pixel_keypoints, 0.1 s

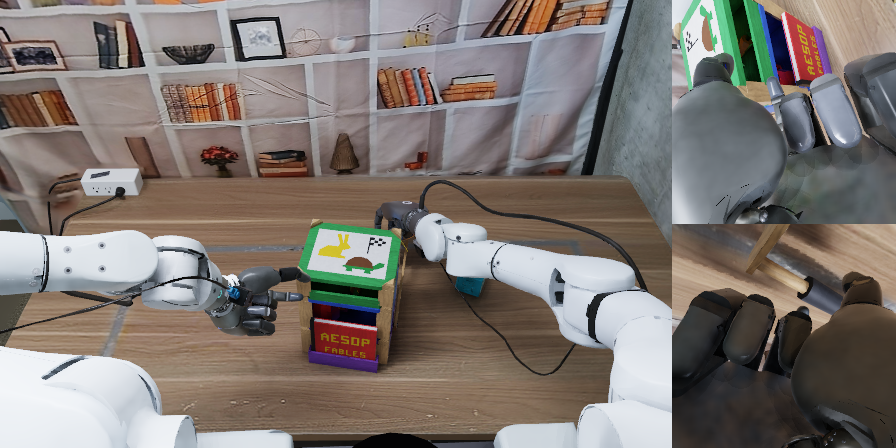R 99 36 1301, -23 62 75, -18 73 -66, 44, tips -64 -137 233, -62 -192 232, -28 -136 138, -7 -141 132, 7 -152 120. L -57 110 938, 94 6 32, -27 68 68, 40, tips -68 142 222, -67 192 221, -32 148 126, -15 158 120, 5 162 111. Camera 963, -1 -73 -68

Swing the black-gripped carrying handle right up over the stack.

R558474501544507503541541499t500500500i500501500m500500500 L375574510441603514453567500t497494501i497507501m500500500r500500500
